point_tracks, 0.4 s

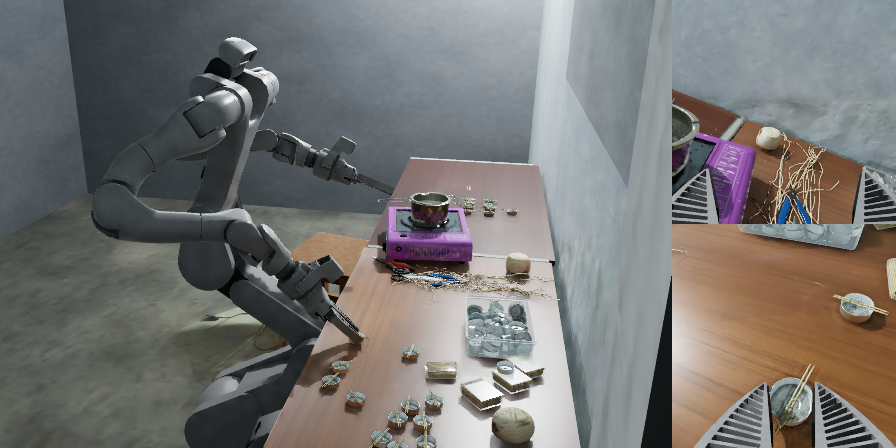R 46 268 1711, 65 66 37, 18 34 -92, 35. L 162 -100 2086, 92 39 -5, -7 2 -100, 119. Base. Camera 866, 0 -94 -34
0: (322.5, 303.0, 1.666)
1: (352.6, 327.9, 1.736)
2: (357.2, 338.7, 1.685)
10: (353.1, 175.3, 2.092)
11: (390.4, 190.0, 2.017)
12: (389.9, 191.3, 2.155)
base: (0.000, 0.000, 0.000)

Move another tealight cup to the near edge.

0: (322.9, 305.2, 1.668)
1: (352.4, 328.1, 1.746)
2: (358.6, 342.5, 1.679)
10: (353.0, 175.3, 2.092)
11: (390.3, 189.9, 2.017)
12: (389.9, 191.3, 2.155)
